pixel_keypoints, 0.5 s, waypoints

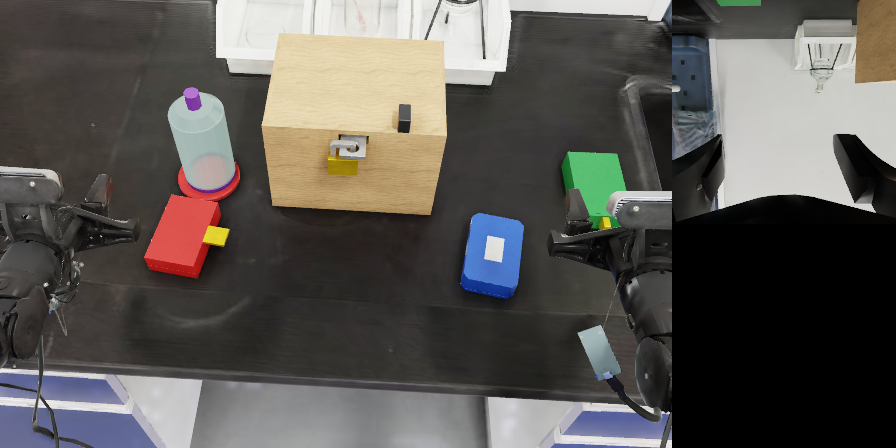R 305 -24 720, 5 -67 74, -100 -5 2, 78. L -291 -45 755, 7 -62 78, -100 -7 3, 36. Camera 816, 0 -57 -82

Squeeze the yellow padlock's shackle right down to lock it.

R817598510829485511743478514 L205543500227439500270443500
